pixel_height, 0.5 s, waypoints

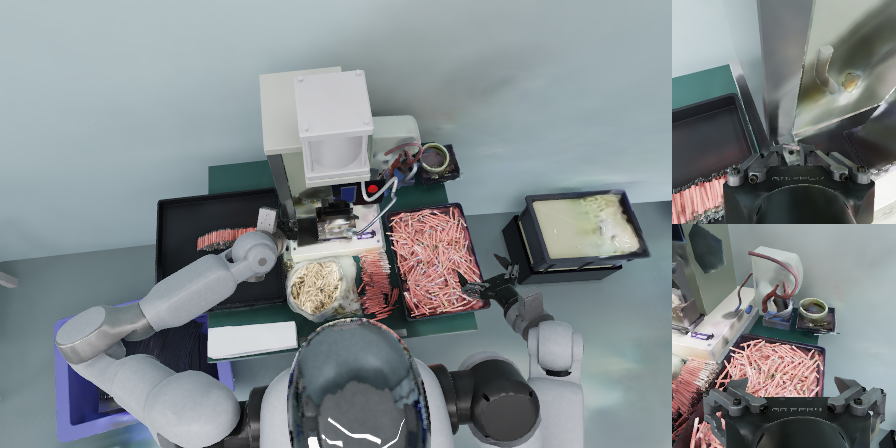R 322 1102 352, -29 56 78, 93 -3 37, 102. L -143 1191 500, 18 79 59, 97 -4 -25, 20. Camera 1288, -2 92 38, 100 2 0

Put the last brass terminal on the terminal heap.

L290221124500500500480
